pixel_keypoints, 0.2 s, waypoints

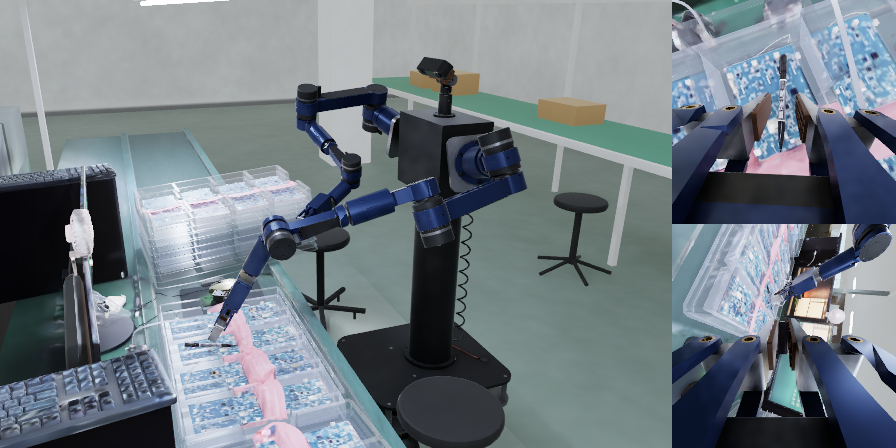R -125 36 1733, -53 53 -66, -9 -81 -58, 10. L -303 274 1489, -49 81 32, 5 -35 94, 26. Camera 859, 0 -94 -34

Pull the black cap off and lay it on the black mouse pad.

R473496506451536510450529513 L401609500384656502378672498
